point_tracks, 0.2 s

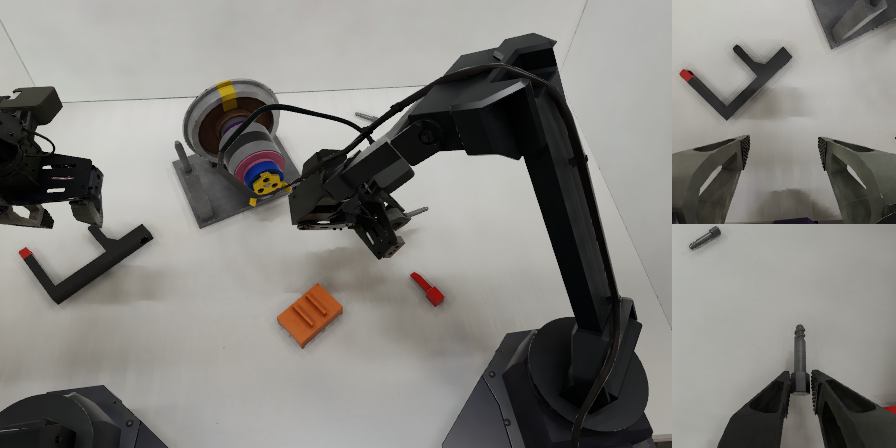R 105 -13 778, 71 5 71, 44 75 -49, 12. L -340 -5 619, 1 43 90, 100 -3 0, 59. Camera 715, -1 -56 -83
0: (349.8, 211.3, 0.693)
1: (395.7, 208.7, 0.786)
2: (405.8, 223.6, 0.770)
10: (14.1, 171.5, 0.510)
11: (102.7, 219.5, 0.619)
12: (41.2, 221.5, 0.619)

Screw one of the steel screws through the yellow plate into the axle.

0: (357.3, 215.8, 0.665)
1: (401.3, 210.0, 0.759)
2: (408.9, 219.1, 0.751)
10: (22.9, 149.1, 0.520)
11: (111.7, 201.3, 0.626)
12: (53.3, 199.2, 0.632)
